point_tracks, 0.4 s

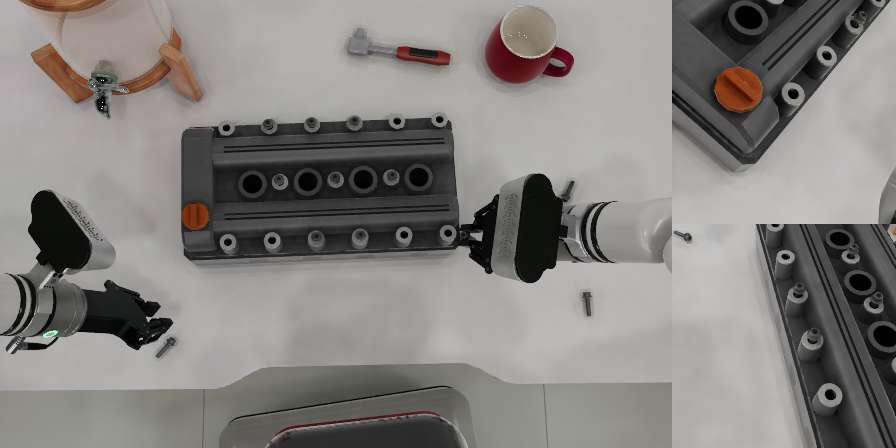R 162 15 855, -45 4 89, 15 -98 12, 12. L -217 112 850, 43 18 89, 64 64 -43, 22. Camera 972, 0 -20 -98
0: (540.4, 234.0, 0.748)
1: (468.6, 249.2, 0.853)
2: (472.1, 223.3, 0.857)
10: (80.3, 310.0, 0.744)
11: (164.1, 329.3, 0.841)
12: (145.8, 305.1, 0.859)

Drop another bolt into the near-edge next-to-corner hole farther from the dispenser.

0: (522.0, 238.5, 0.753)
1: (441.8, 240.9, 0.850)
2: (445.6, 224.9, 0.853)
10: (86.8, 327.7, 0.761)
11: (156.5, 354.0, 0.862)
12: (137.1, 329.7, 0.879)
